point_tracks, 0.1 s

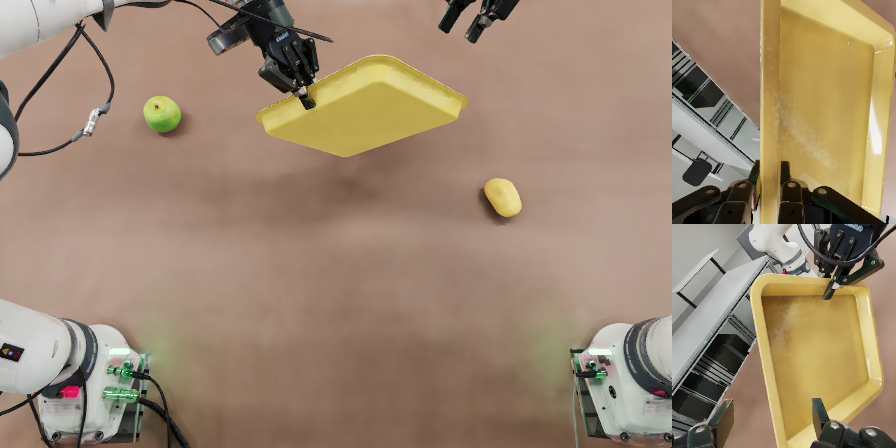R 194 -306 788, -50 82 28, -42 -51 75, 64. L -40 -213 836, 48 80 35, 49 -58 65, 14. Camera 1029, -2 -35 -94
0: (502.2, -41.0, 0.754)
1: (474.4, 38.2, 0.757)
2: (442.5, 26.5, 0.819)
10: (275.1, 31.4, 0.794)
11: (317.6, 93.9, 0.847)
12: (307.1, 102.2, 0.825)

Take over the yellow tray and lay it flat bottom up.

0: (495.4, -38.5, 0.760)
1: (471.0, 39.6, 0.757)
2: (435.9, 28.5, 0.818)
10: (272.7, 26.3, 0.799)
11: (316.0, 88.9, 0.840)
12: (310.0, 93.4, 0.826)
